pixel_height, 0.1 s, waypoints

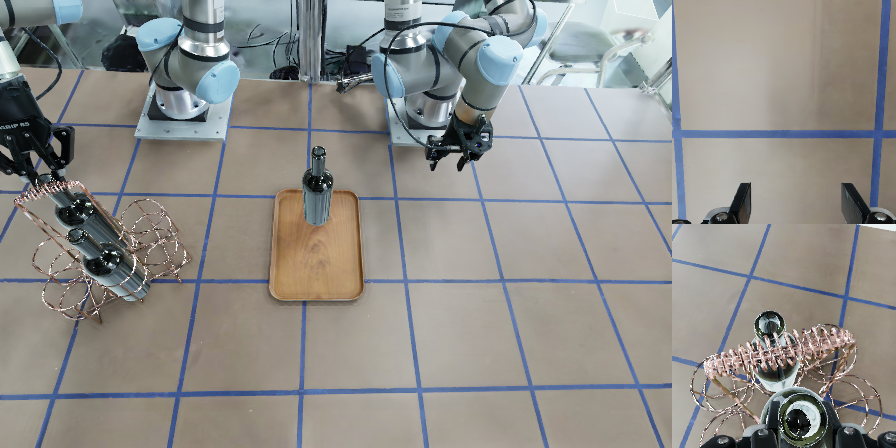R -450 537 370, 15 87 -48, -95 0 -30, 31. L 318 705 584, 0 100 0, -100 0 -3, 64. Camera 825, 5 86 50, 100 -6 0

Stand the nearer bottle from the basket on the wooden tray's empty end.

R038173322500500500469 L446167120500500502501
